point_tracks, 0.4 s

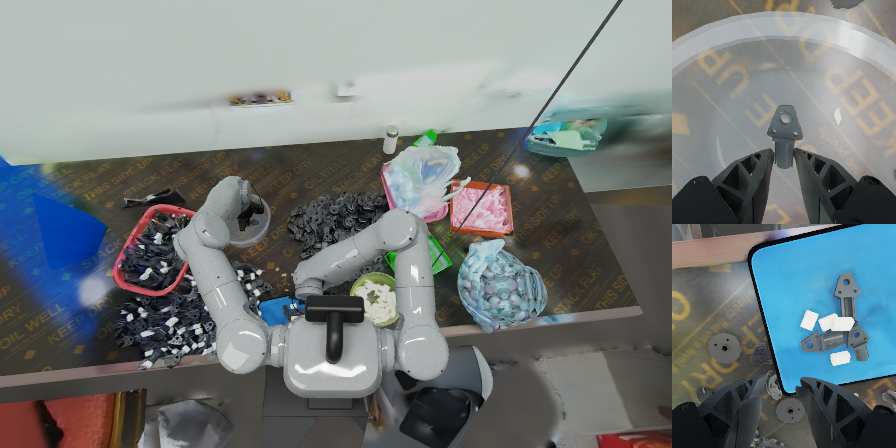R -79 270 1281, -1 45 89, -100 -2 -1, 31. L -348 -11 1451, -4 38 92, 0 93 -38, 16. Camera 1358, 2 -46 -89
0: (311.6, 291.6, 1.173)
1: (320.5, 301.4, 1.281)
2: (306.0, 301.2, 1.281)
10: (242.1, 208.4, 1.340)
11: (247.6, 225.3, 1.445)
12: (248.4, 216.9, 1.458)

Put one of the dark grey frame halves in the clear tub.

0: (291.7, 305.4, 1.188)
1: (302.1, 314.0, 1.295)
2: (287.7, 314.3, 1.294)
10: (244.5, 212.5, 1.371)
11: (249.9, 226.9, 1.478)
12: (250.3, 222.3, 1.486)
